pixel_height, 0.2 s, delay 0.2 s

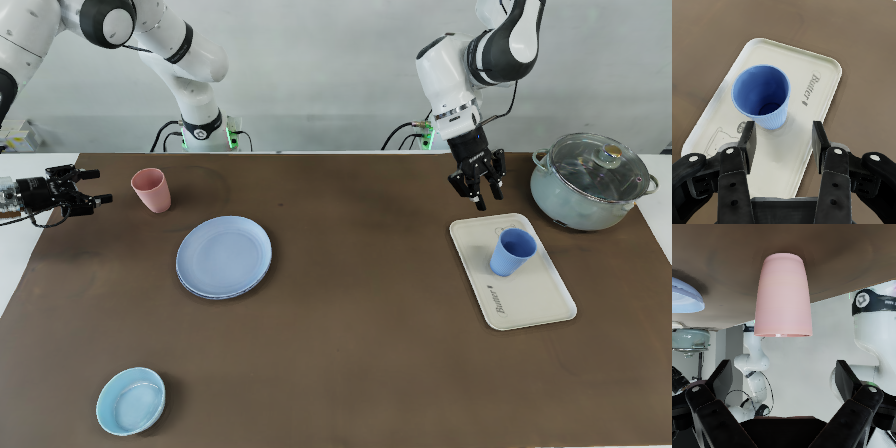R -517 741 642, 75 37 55, -59 0 81, 88. L 352 682 567, 44 70 -56, -83 8 -55, 47. Camera 878, 2 81 59, 100 -3 0

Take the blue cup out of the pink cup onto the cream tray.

R106186135501501500500 L489202195500500500501
